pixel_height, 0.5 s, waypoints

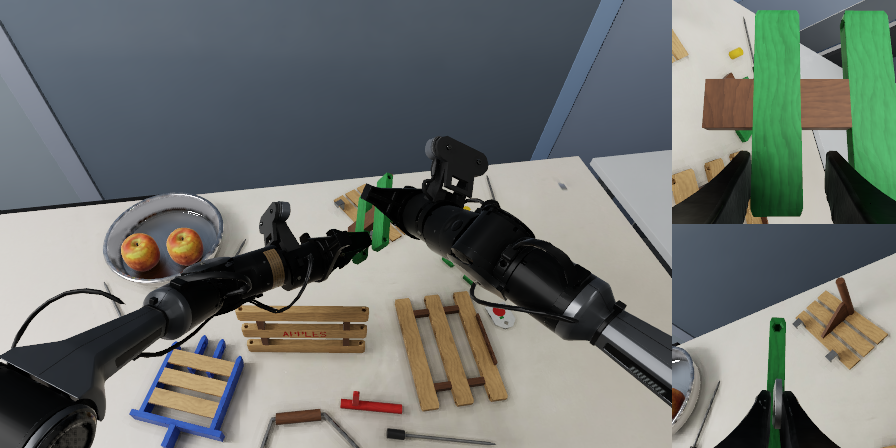R 89 458 433, -28 54 79, 88 48 -1, 3. L 29 539 416, 79 27 55, 45 -87 -23, 42. Camera 746, 0 76 65, 100 0 0

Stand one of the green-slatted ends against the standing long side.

R398202287500500500497 L339252210499499501500
